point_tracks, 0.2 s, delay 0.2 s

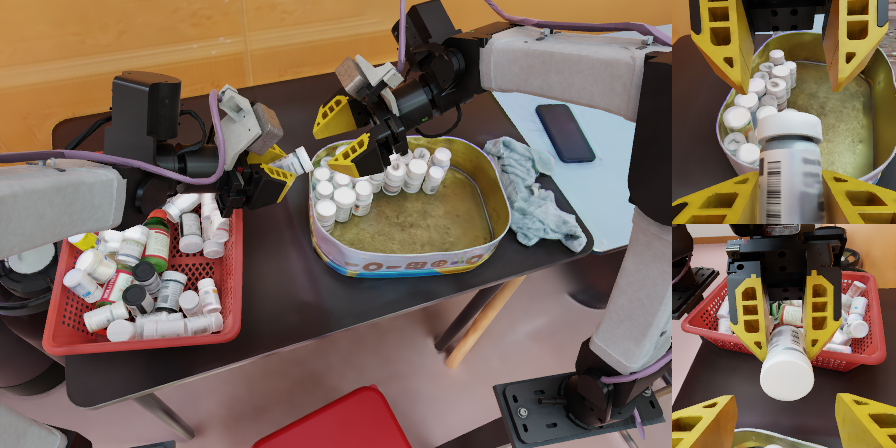R -8 -100 608, -89 44 4, -37 -79 48, 51. L -69 -70 611, 83 -6 56, 37 80 -47, 28. Camera 640, 8 -52 -85
0: (413.9, 103.9, 0.602)
1: (339.9, 166.6, 0.591)
2: (320.0, 127.3, 0.625)
10: (189.8, 169.1, 0.544)
11: (288.6, 183.6, 0.600)
12: (276.7, 155.9, 0.622)

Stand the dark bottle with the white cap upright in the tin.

0: (398.9, 112.2, 0.604)
1: (323.8, 173.9, 0.593)
2: (305.6, 134.3, 0.627)
10: (189.8, 169.0, 0.544)
11: (286.8, 179.4, 0.603)
12: (278.4, 159.8, 0.619)
